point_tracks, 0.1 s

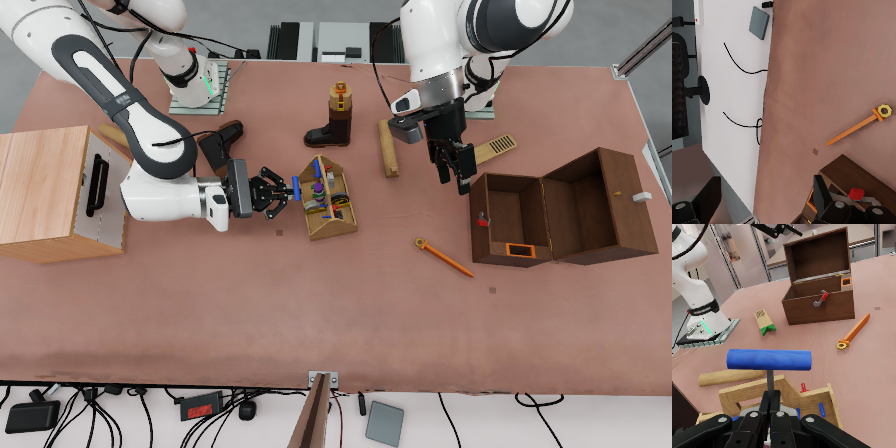R -102 -81 743, 87 -11 48, 14 99 -4, 5. L 251 -79 622, 32 85 43, -13 -41 90, 78. Camera 936, 0 -32 -95
0: (247.2, 194.8, 0.685)
1: (294.8, 187.3, 0.744)
2: (296.1, 196.9, 0.743)
10: (445.8, 130.9, 0.571)
11: (444.0, 180.3, 0.666)
12: (467.1, 193.9, 0.578)

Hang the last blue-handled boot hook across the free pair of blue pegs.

0: (250.4, 203.5, 0.719)
1: (295.1, 198.9, 0.784)
2: (296.2, 206.1, 0.781)
10: (452.5, 137.2, 0.569)
11: (447.8, 180.9, 0.674)
12: (471.9, 199.3, 0.592)
